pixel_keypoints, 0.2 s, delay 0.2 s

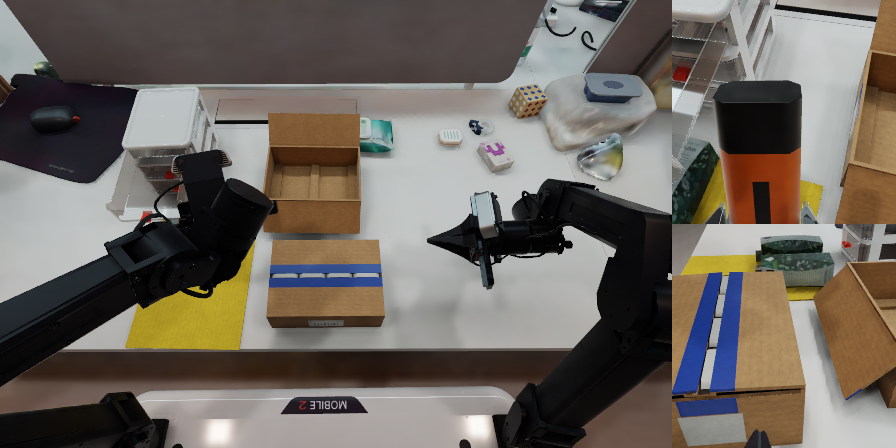R 174 29 645, -98 4 19, 6 -86 50, 0. L -187 -36 592, -26 -43 87, 96 -22 18, 24. Camera 704, 1 -50 -86

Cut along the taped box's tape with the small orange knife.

R672521500599532500598517500 L412575522417494495404496501
